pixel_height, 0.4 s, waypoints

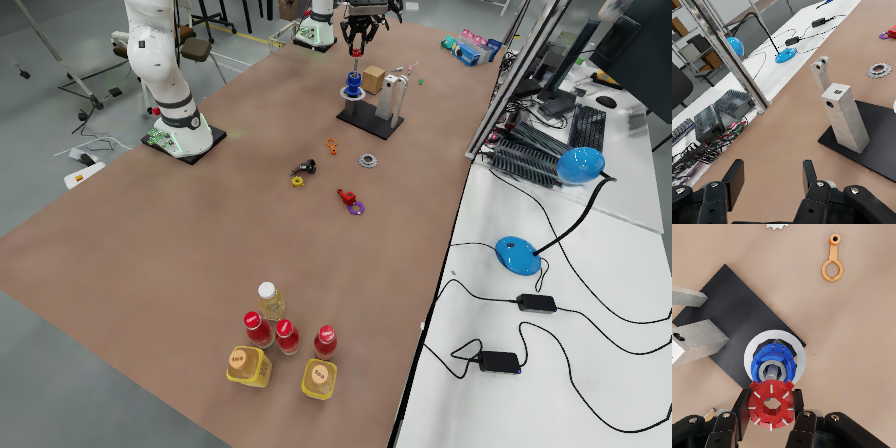R 106 486 1121, -1 100 1, -98 0 -22, 40. L 275 475 1360, 42 48 -77, -88 42 -22, 54. Camera 767, 5 83 56, 100 -6 0

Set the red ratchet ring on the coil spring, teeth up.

R358051276499500498461 L394023291500500500499
